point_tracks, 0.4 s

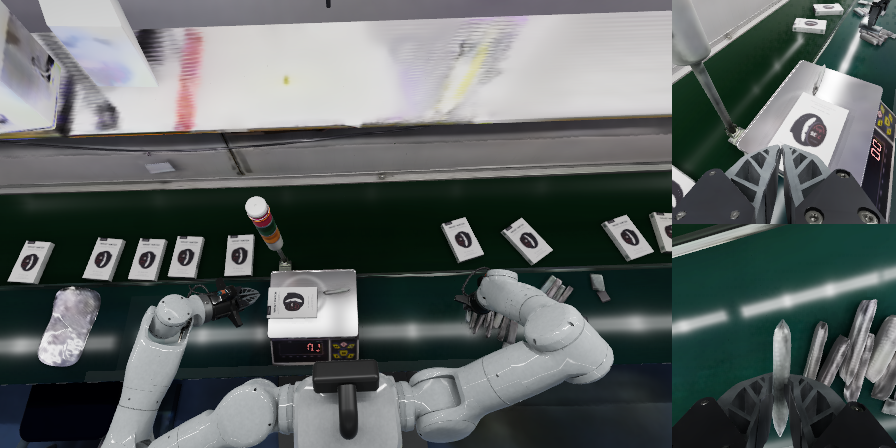R 446 287 1163, 1 41 91, 97 22 -11, 11. L -239 211 1037, 65 -6 76, 50 79 -36, 0. Camera 1267, -2 -41 -91
0: (483.0, 302.6, 1.053)
1: (465.1, 309.0, 1.164)
2: (474.3, 311.2, 1.161)
10: (219.1, 304.4, 0.947)
11: (257.0, 297.8, 1.034)
12: (254.2, 292.0, 1.041)

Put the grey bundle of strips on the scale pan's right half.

0: (476.6, 292.4, 1.047)
1: (461.0, 298.6, 1.160)
2: (467.1, 299.3, 1.158)
10: (219.2, 304.5, 0.947)
11: (257.0, 297.8, 1.034)
12: (254.2, 292.0, 1.041)
